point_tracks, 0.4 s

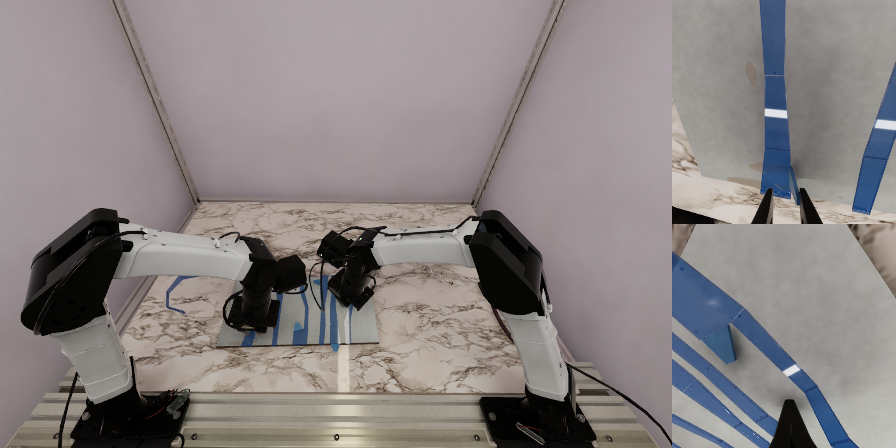R 23 215 717, -17 68 71, 74 57 -37, 0. L -199 256 639, -24 76 61, 97 17 17, 18. Camera 647, 2 -77 -64
0: (354.2, 279.9, 0.632)
1: (341.7, 301.2, 0.721)
2: (347.2, 306.2, 0.713)
10: (256.1, 301.9, 0.566)
11: (261.2, 331.5, 0.642)
12: (245.2, 330.0, 0.636)

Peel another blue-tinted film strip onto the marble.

0: (355.6, 287.5, 0.646)
1: (345.4, 309.4, 0.732)
2: (351.1, 314.1, 0.724)
10: (256.1, 302.4, 0.567)
11: (261.9, 331.6, 0.644)
12: (246.4, 330.3, 0.638)
